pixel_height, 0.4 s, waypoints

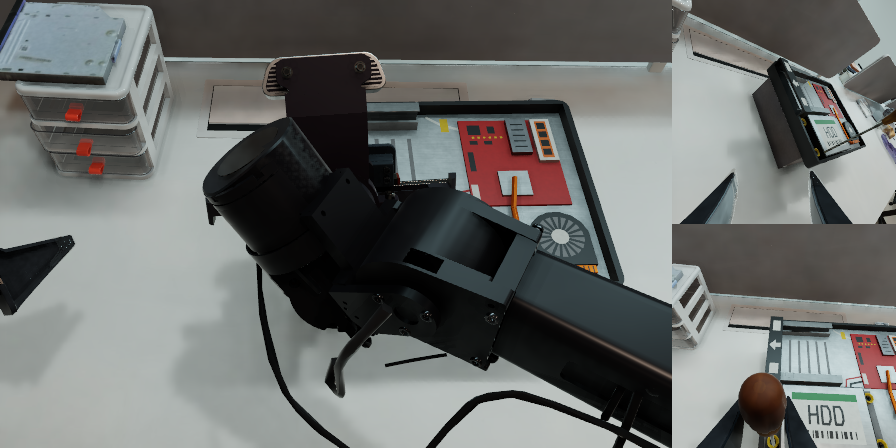R 0 402 342, -5 46 88, 100 -3 7, 23. L -242 488 308, 64 29 71, 65 -69 -31, 44. Camera 701, 1 82 57, 100 -2 0

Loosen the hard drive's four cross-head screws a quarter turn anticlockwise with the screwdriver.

R326172283501498500477 L048251213500500500501
